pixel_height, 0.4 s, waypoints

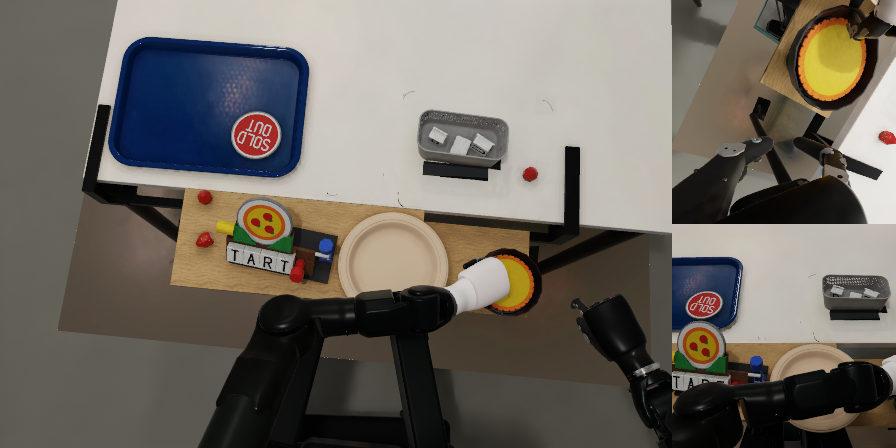R 442 1117 81, -14 94 31, -40 -34 85, 18, tips 0 102 181, 1 137 179, -8 100 123, -30 101 120, -51 110 120. L 277 1188 132, 12 99 4, 96 -12 27, 0, tips 11 116 181, 10 136 181, 14 106 127, 37 110 123, 59 116 121. Camera 1233, 0 98 22, 100 0 0

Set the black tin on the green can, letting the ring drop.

R576313115500500500498t500500500i500500500r500500500 L478291036498500496499t500499500i500500500r500500500
